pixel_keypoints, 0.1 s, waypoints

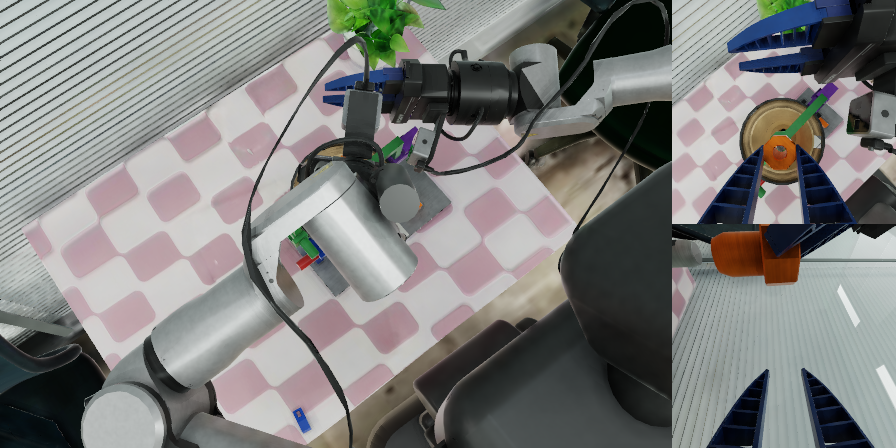R -3 -182 872, -99 3 -10, 9 -24 -97, 33. L 20 -75 844, 3 -29 96, 100 8 -1, 30. Camera 1120, 0 -25 -97

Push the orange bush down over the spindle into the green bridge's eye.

R583300500496315502499288497 L514450501523418501508417501
